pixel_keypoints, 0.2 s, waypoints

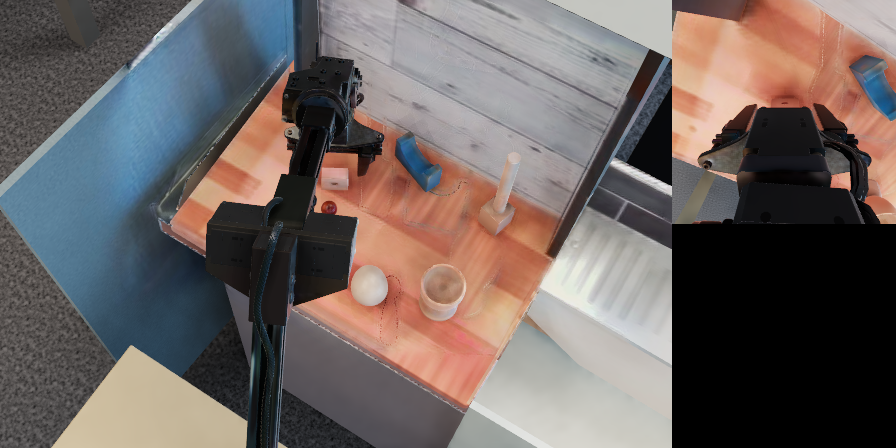R -2 -68 968, 0 42 91, 100 5 -2, 51. Camera 897, 0 -43 -90

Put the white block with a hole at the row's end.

R499325508467410507529416507
